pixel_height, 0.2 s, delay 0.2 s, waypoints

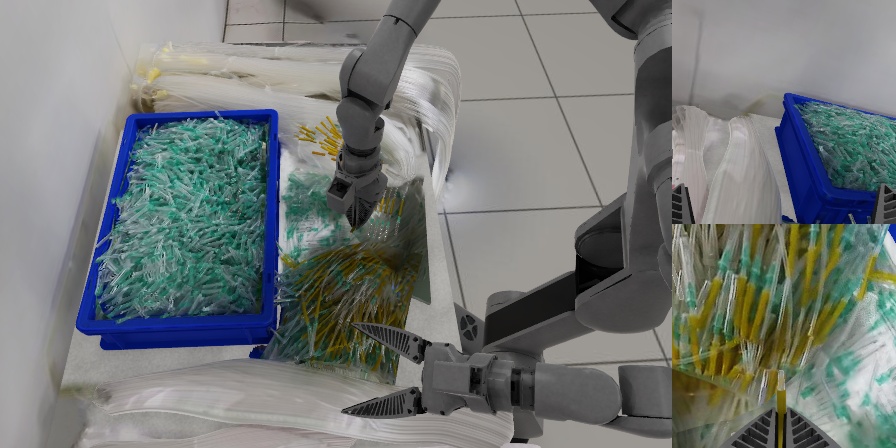R 46 953 655, 0 100 0, -86 0 52, 3. L 29 814 283, -91 35 23, 12 -31 94, 119. Camera 1068, 0 83 56, 100 0 0

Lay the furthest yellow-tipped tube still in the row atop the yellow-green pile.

R354253117500490500497 L354368254
